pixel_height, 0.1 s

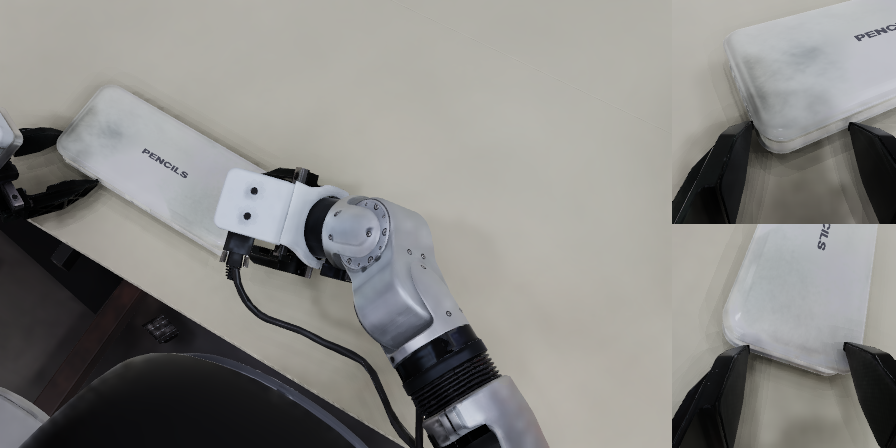R -72 638 263, -63 67 39, 26 -29 92, 52. L -252 651 322, 72 50 49, 56 1 -83, 53. Camera 669, 0 93 37, 100 0 0

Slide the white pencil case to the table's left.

R242212037492501509499 L077170013498504499498
